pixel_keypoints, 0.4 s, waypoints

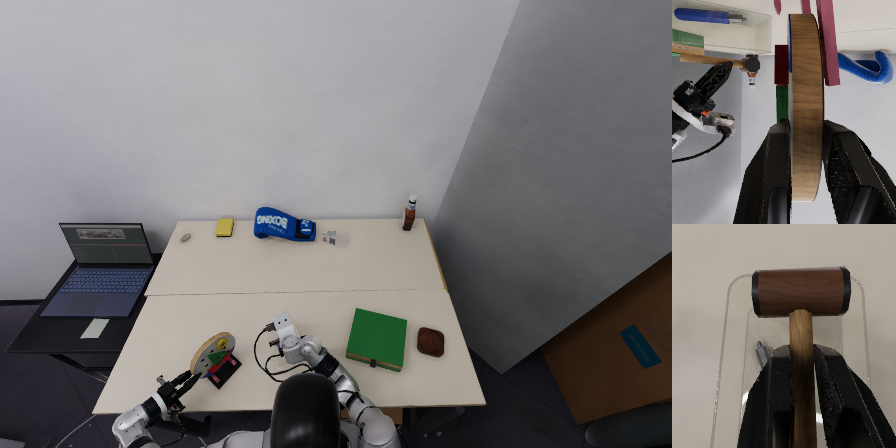R -170 363 950, -34 7 94, 89 -30 34, 13. L -409 435 834, 57 -35 74, -81 -39 44, 16. Camera 1023, 0 -69 -73

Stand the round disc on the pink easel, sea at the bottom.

R456690536447673536453669531 L320779517361726512364733520
